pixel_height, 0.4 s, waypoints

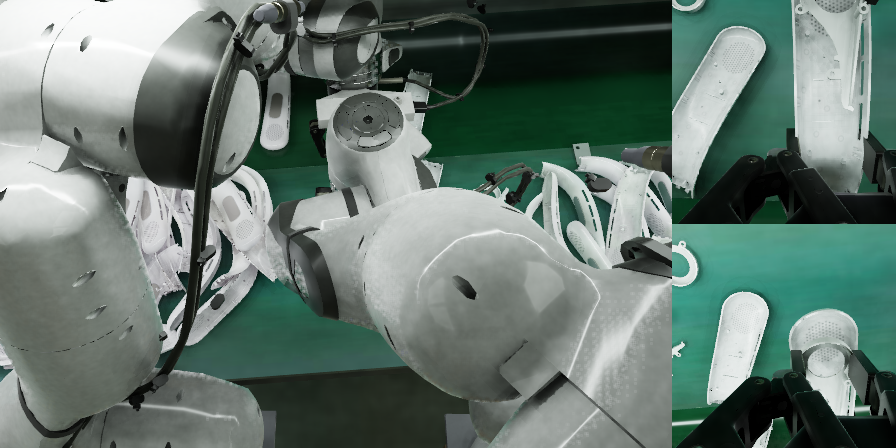R 22 800 442, 1 97 24, -100 -1 5, 40. L 11 832 547, 2 95 -32, -100 -1 -9, 48. Camera 939, -2 88 47, 100 2 0

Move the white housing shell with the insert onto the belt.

R363216132499500500460 L355168107500500500460
